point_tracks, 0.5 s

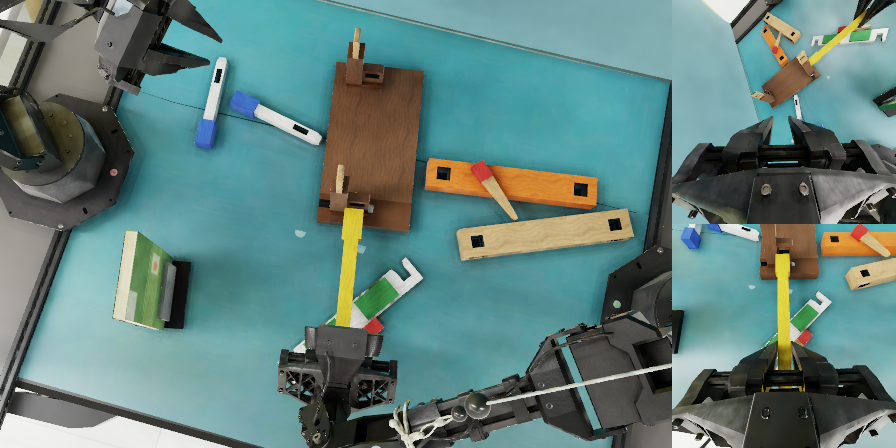R 8 159 912, 7 -47 88, 100 9 -3, 19. L -149 -204 766, 70 21 69, -52 81 27, 24. Camera 979, 0 -23 -97
0: (335.5, 400.2, 0.807)
1: (327.6, 337.4, 0.913)
2: (355.5, 340.1, 0.911)
10: (111.9, 3.4, 0.684)
11: (199.0, 65.7, 0.772)
12: (216.5, 32.4, 0.760)

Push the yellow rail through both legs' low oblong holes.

0: (336.2, 397.9, 0.807)
1: (335.4, 336.2, 0.912)
2: (349.7, 337.7, 0.912)
10: (111.9, 3.5, 0.684)
11: (198.9, 66.2, 0.772)
12: (216.7, 32.0, 0.760)
